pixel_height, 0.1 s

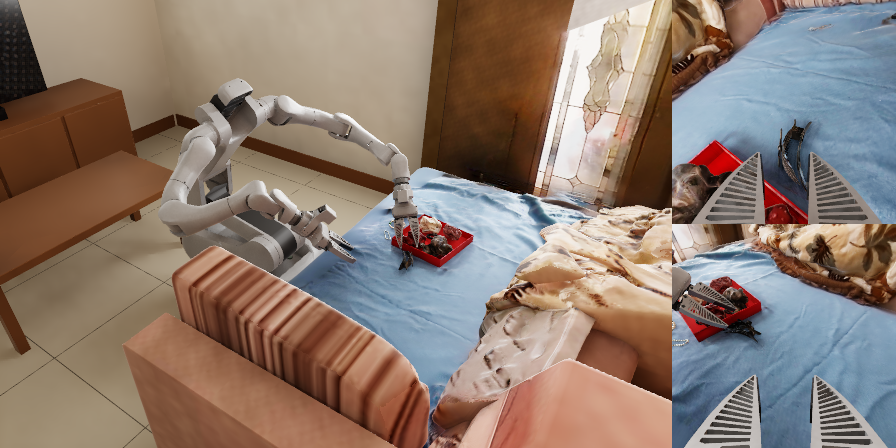R 50 1084 1401, 74 66 8, 10 0 -99, 61. L 284 1186 1592, 7 65 -76, -98 18 6, 53. Camera 1257, 0 56 83, 100 0 0

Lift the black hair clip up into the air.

R350254176500500501499 L407246067500502499502
